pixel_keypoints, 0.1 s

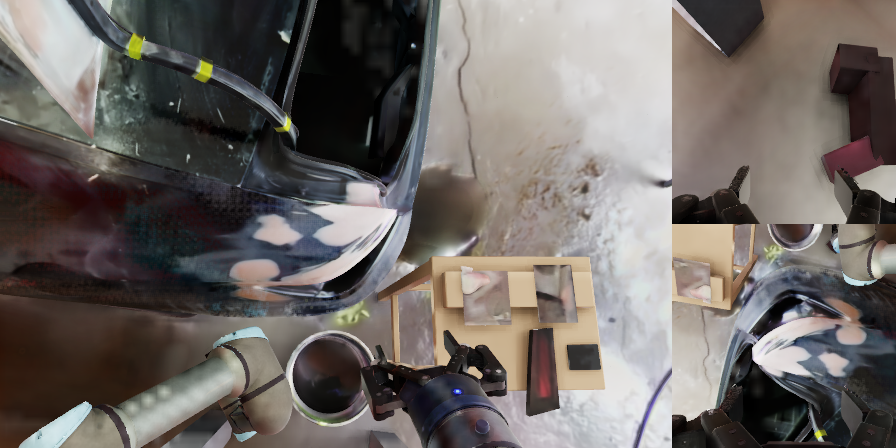R 92 146 594, -14 -26 95, -98 16 -10, 80. L -295 505 1761, -16 32 94, -55 -82 19, 71. Camera 2003, 6 -23 -97

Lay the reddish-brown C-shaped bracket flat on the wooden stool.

R612774501614672500538694501 L406703518400688517414724516
